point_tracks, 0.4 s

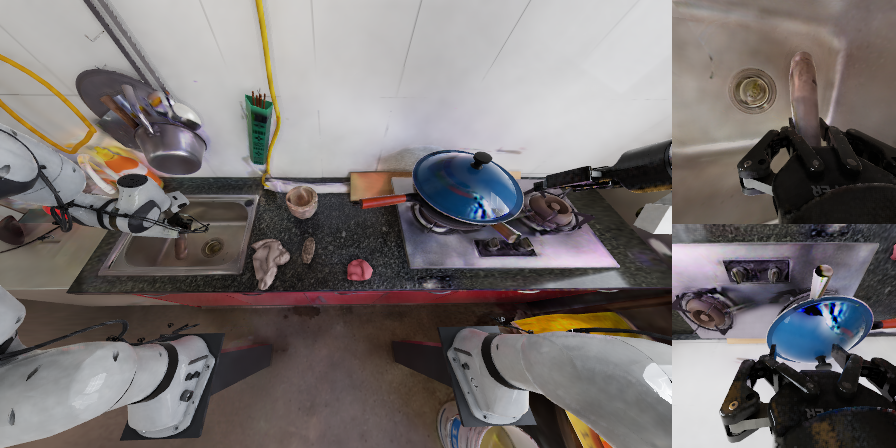R 501 -84 432, -3 4 100, -100 1 -3, 88. L -701 29 853, -27 47 84, -96 -7 -27, 41. Camera 714, 1 -50 -87
0: (639.3, 170.6, 0.312)
1: (576.4, 187.6, 0.434)
2: (531.0, 187.7, 0.431)
10: (168.9, 217.1, 0.752)
11: (173.5, 229.9, 0.845)
12: (189.5, 230.7, 0.861)

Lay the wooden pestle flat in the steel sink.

10: (168.5, 216.6, 0.758)
11: (178.3, 229.7, 0.856)
12: (184.0, 230.0, 0.862)
